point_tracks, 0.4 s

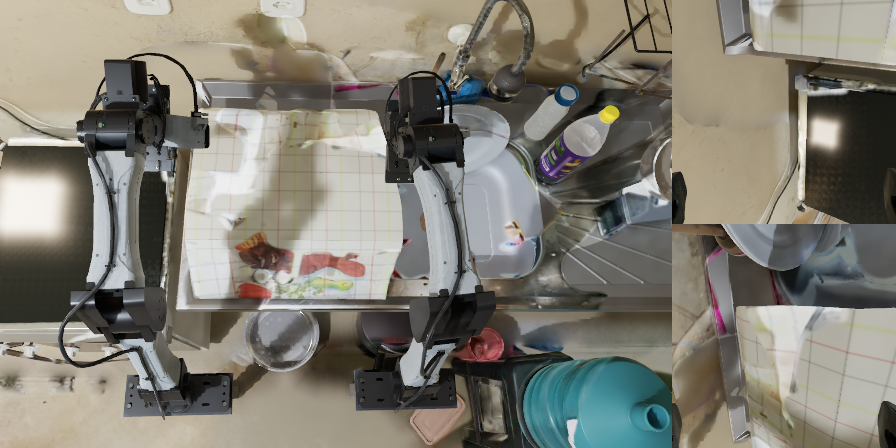R 117 -154 1000, -8 -17 98, -1 99 17, 97. L -319 -174 966, -8 -20 98, -3 98 20, 98. Camera 1148, 7 -30 -95
0: (412.3, 142.8, 0.883)
1: (399.5, 109.3, 0.990)
2: (397.5, 172.7, 1.010)
10: (140.8, 129.2, 0.849)
11: (160.6, 160.3, 0.978)
12: (158.1, 94.1, 0.955)

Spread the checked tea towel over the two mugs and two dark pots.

0: (412.4, 142.0, 0.882)
1: (399.8, 107.9, 0.989)
2: (397.5, 171.8, 1.010)
10: (141.6, 128.3, 0.856)
11: (161.2, 160.3, 0.984)
12: (158.6, 94.3, 0.963)
